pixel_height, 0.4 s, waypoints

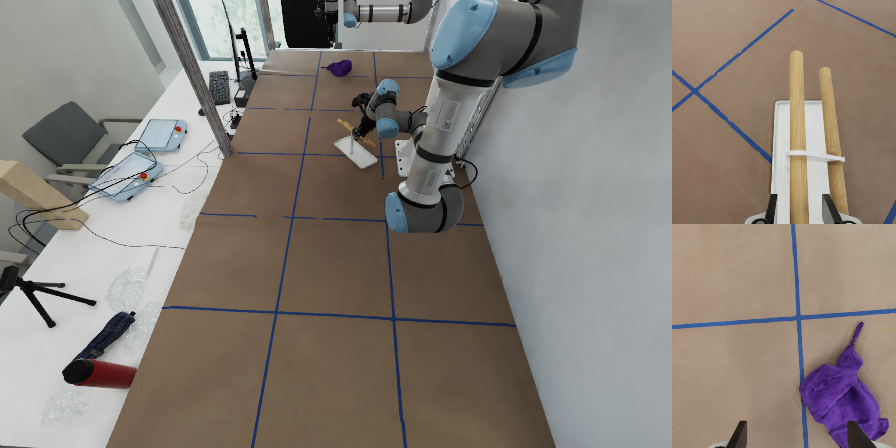R -25 725 1849, 1 100 -8, 12 7 99, 88. L 105 784 1033, -25 91 34, 81 0 59, 40. Camera 917, -1 82 57, 100 1 0

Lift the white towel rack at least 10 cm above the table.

L360138128500500500460
